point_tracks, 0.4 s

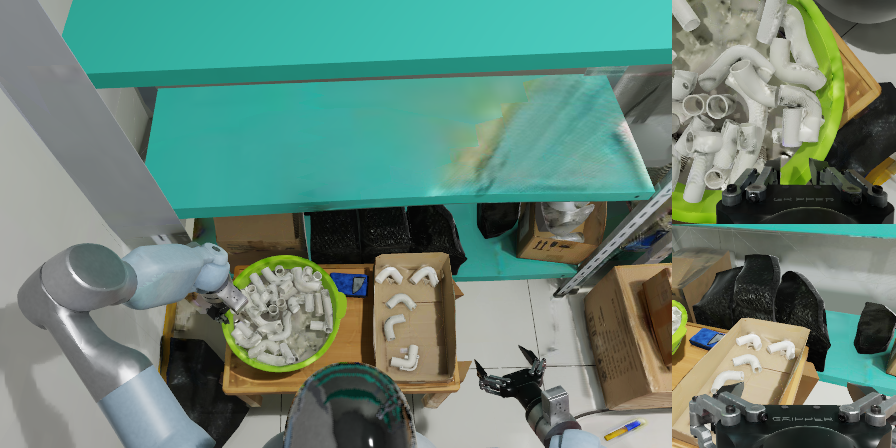R 353 283 1180, -22 -41 89, 96 -26 12, 104. L -263 237 1364, 2 49 87, -64 67 -37, 30. Camera 1428, -2 -50 -87
0: (525.4, 389.6, 1.074)
1: (470.2, 360.7, 1.173)
2: (522.0, 344.3, 1.188)
10: (223.0, 299.9, 1.259)
11: (225.4, 324.7, 1.354)
12: (239.5, 310.2, 1.373)

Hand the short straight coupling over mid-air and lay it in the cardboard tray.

10: (226.7, 305.2, 1.292)
11: (229.0, 328.9, 1.388)
12: (242.4, 315.0, 1.406)
